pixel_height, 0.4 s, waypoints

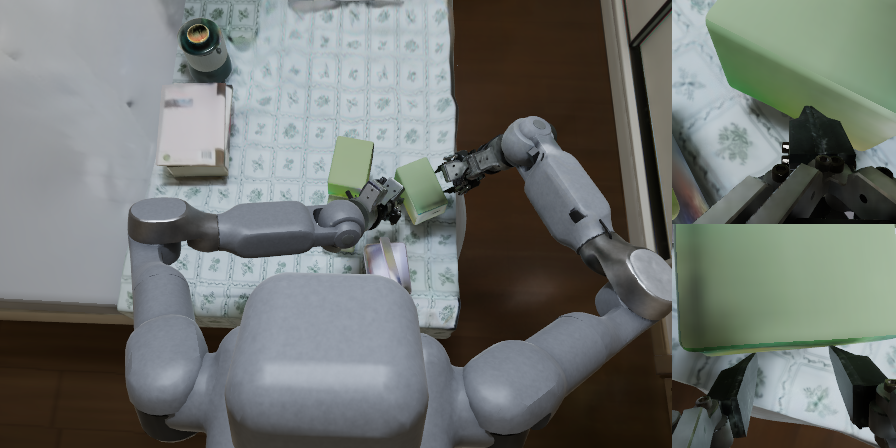R 261 1222 486, -40 91 8, -39 -25 89, 50. L 163 1230 440, 53 72 45, 72 -11 -68, 0. Camera 1353, 0 96 29, 100 0 0

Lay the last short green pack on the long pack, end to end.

R430182217501509501500 L393195215501512498500
